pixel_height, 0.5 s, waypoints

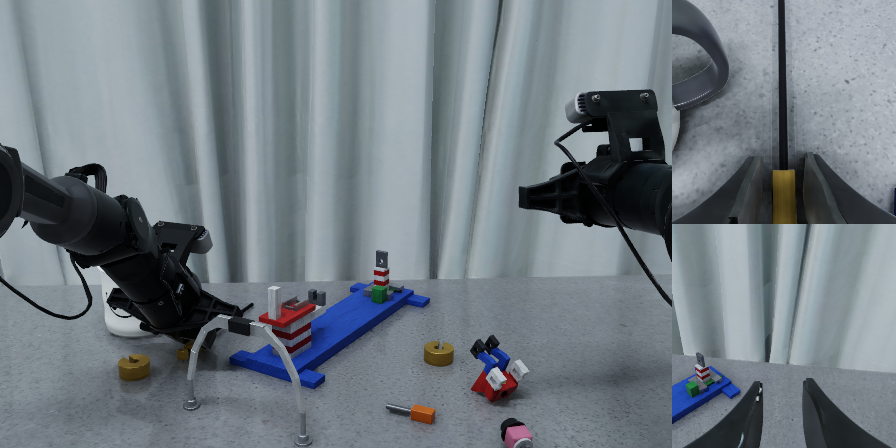R 238 155 712, -16 15 98, 99 -2 17, 20. L -165 352 783, 22 76 61, 94 1 -35, 23. Camera 369, 0 27 96, 100 0 0

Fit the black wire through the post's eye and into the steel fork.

R569186214500500500499 L195321037498500500477
